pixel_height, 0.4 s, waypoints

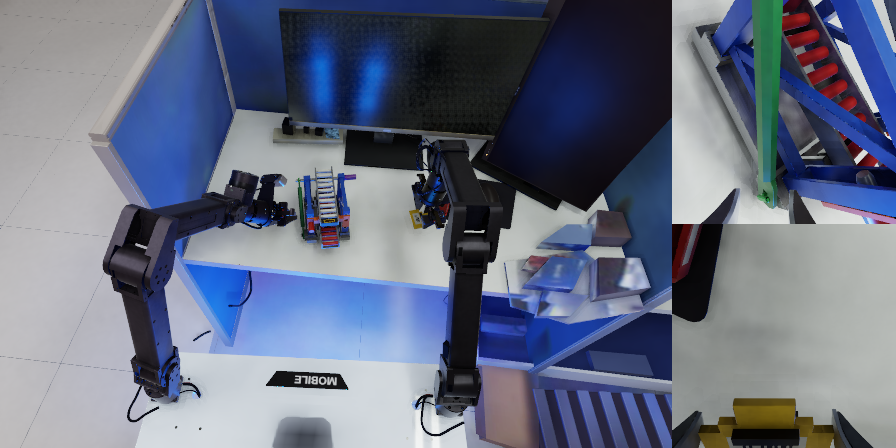R 255 888 624, -9 100 -1, 15 0 -99, 59. L -98 868 603, 65 68 35, 76 -53 -37, 22. Camera 946, 2 83 56, 100 -3 0

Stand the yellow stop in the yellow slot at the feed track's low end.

R404217113492514519487 L289213156485464476499
